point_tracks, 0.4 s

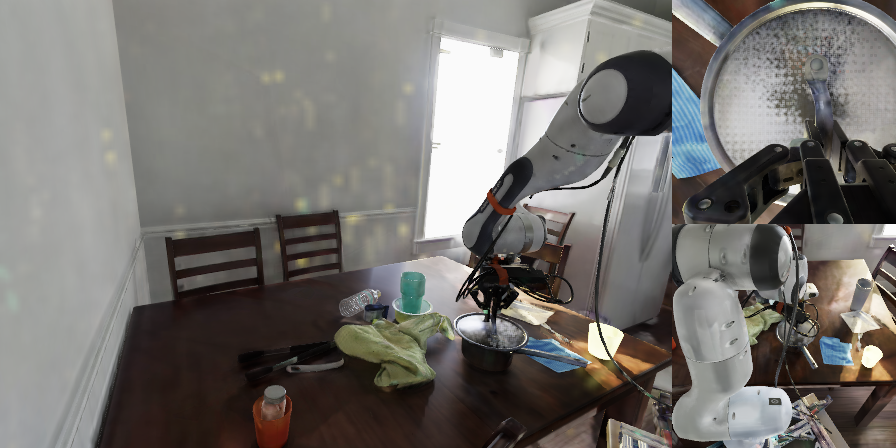R 437 263 928, 3 97 23, -99 1 10, 13. Camera 592, 2 -97 -23
0: (494.0, 277.4, 0.901)
1: (496.8, 317.3, 0.926)
2: (484.5, 317.0, 0.930)

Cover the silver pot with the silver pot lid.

0: (493.8, 277.0, 0.904)
1: (494.2, 316.7, 0.930)
2: (486.8, 316.5, 0.932)
